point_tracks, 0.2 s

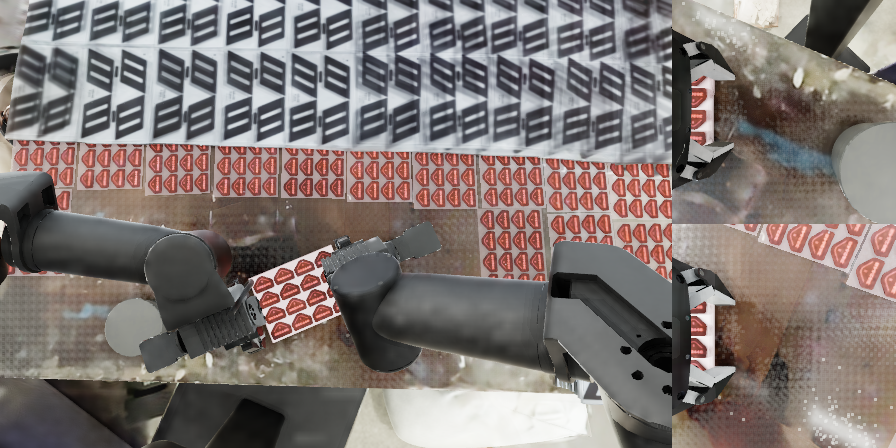R 32 86 745, 0 15 99, 39 91 -14, 81. L -157 163 729, -2 15 99, -39 -91 13, 82. Camera 756, 1 -14 -99
0: (356.8, 268.3, 0.626)
1: (342.6, 245.7, 0.752)
2: (364.3, 296.7, 0.738)
10: (233.6, 320.0, 0.610)
11: (238.9, 287.8, 0.735)
12: (259.2, 341.4, 0.722)

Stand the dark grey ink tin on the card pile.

0: (373.6, 260.4, 0.592)
1: (352.8, 233.8, 0.718)
2: (379.2, 296.2, 0.702)
10: (208.7, 328.1, 0.581)
11: (217.8, 288.6, 0.707)
12: (240.3, 353.9, 0.692)
